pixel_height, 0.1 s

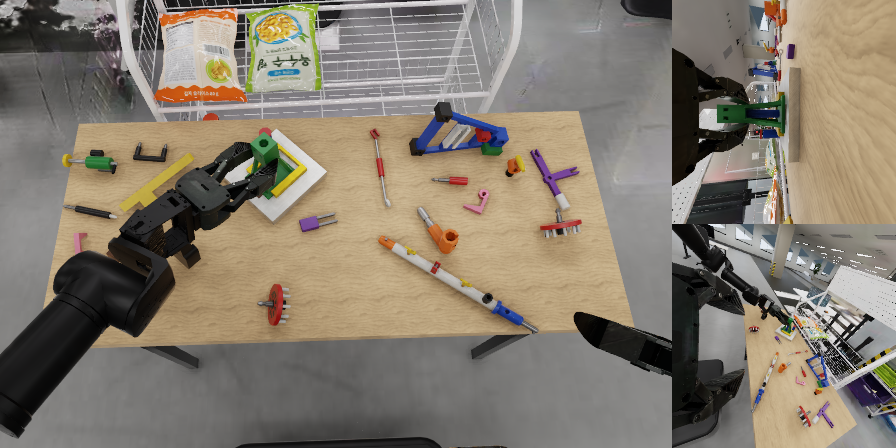R 268 542 115, -58 61 53, 73 68 2, 94. L -117 754 440, 64 26 72, -75 1 67, 32. Camera 846, 0 92 38, 100 0 0

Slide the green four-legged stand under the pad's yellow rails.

R582318303 L269154092500500500468
